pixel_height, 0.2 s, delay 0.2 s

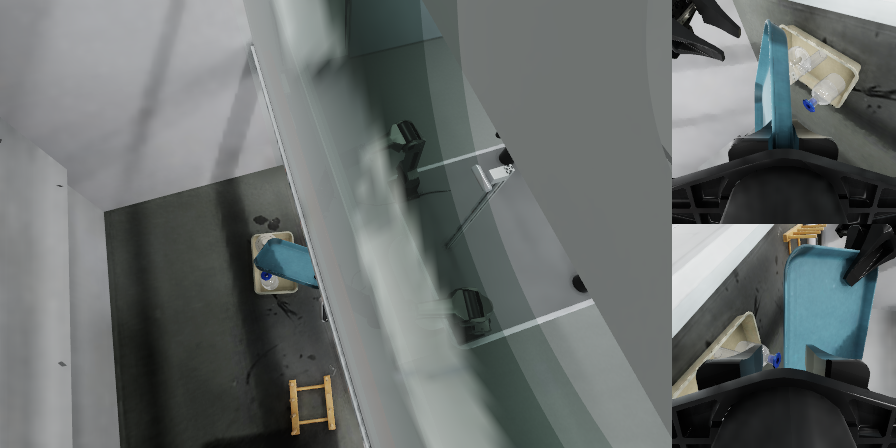R -76 1136 461, -32 40 -86, -8 -92 -39, 42. L -50 1102 288, -72 46 52, 0 75 -66, 14. Camera 1325, 0 92 39, 100 0 0

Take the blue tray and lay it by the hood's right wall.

R309241175502498498499 L319280222500500500486
